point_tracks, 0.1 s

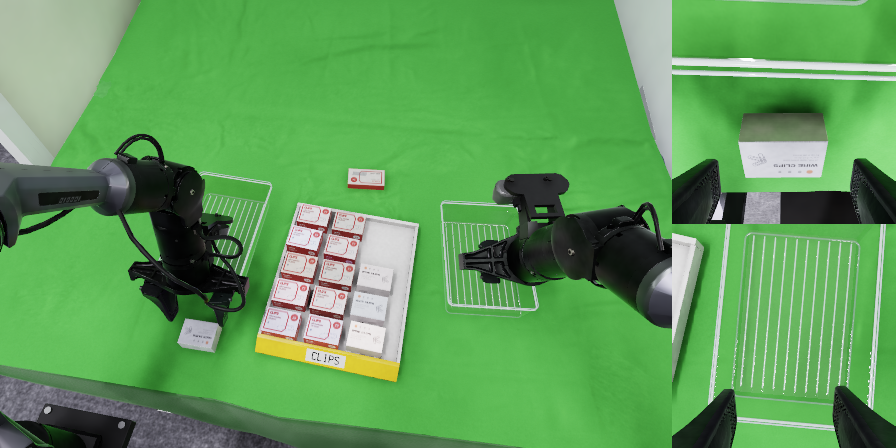R 232 54 626, -4 17 98, 100 -3 4, 50. L -205 130 668, -5 79 61, 99 13 -9, 68. Camera 689, 0 -52 -85
0: (546.8, 254.1, 0.508)
1: (478.8, 263.9, 0.625)
2: (528.7, 262.2, 0.628)
10: (183.9, 251.0, 0.594)
11: (225.6, 316.9, 0.664)
12: (168.5, 308.1, 0.672)

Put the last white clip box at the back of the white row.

0: (546.8, 253.9, 0.508)
1: (478.9, 263.7, 0.625)
2: (528.5, 262.1, 0.628)
10: (185.2, 259.6, 0.602)
11: (227.4, 323.6, 0.671)
12: (169.8, 315.1, 0.680)
